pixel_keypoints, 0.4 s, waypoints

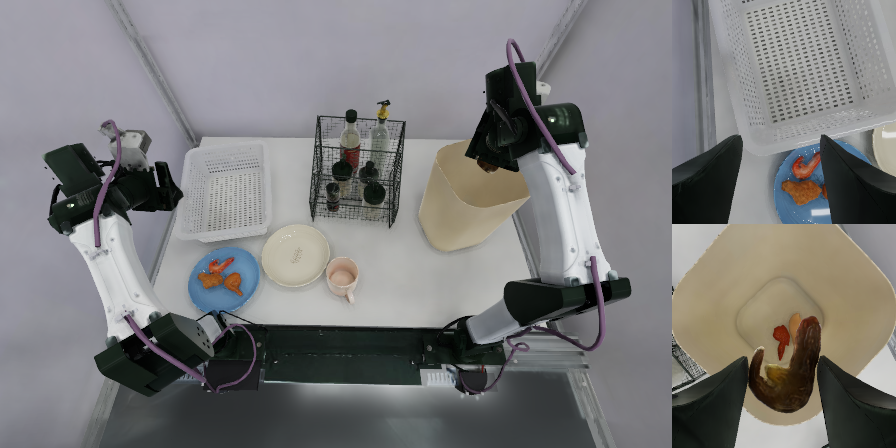R 339 -147 653, 41 -19 89, 87 39 -31, 49. L -389 -75 686, 8 -42 90, 100 7 -6, 56. Camera 837, -1 -51 -86

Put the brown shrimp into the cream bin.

R660402595647398571659404595 L295481500347453501317450500
